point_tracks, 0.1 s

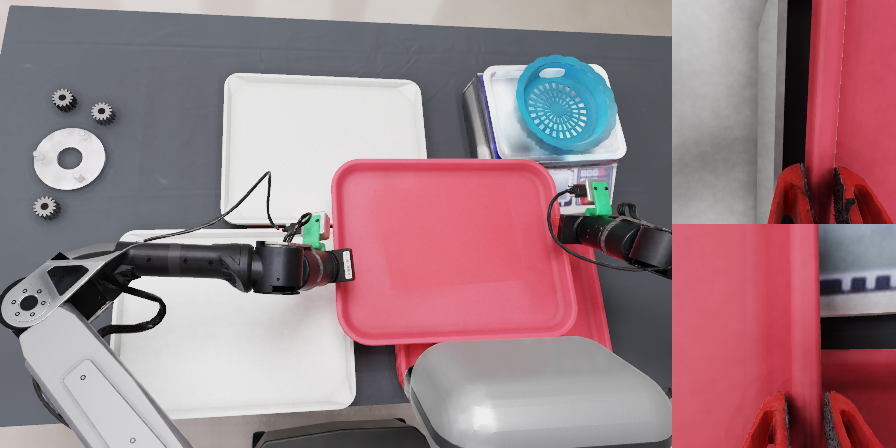R 430 -1 932, -13 -21 97, 99 0 14, 11. L -1 78 858, 33 7 94, 94 -14 -32, 9. Camera 1010, 13 -27 -95
0: (604.7, 238.6, 0.816)
1: (555.2, 223.3, 0.930)
2: (570.2, 223.2, 0.935)
10: (309.3, 270.2, 0.745)
11: (343.3, 267.9, 0.854)
12: (328.0, 269.7, 0.863)

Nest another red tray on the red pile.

0: (609.9, 245.2, 0.820)
1: (562.8, 229.6, 0.935)
2: (572.6, 229.6, 0.938)
10: (316.8, 276.1, 0.746)
11: (347.7, 273.7, 0.856)
12: (337.0, 274.9, 0.862)
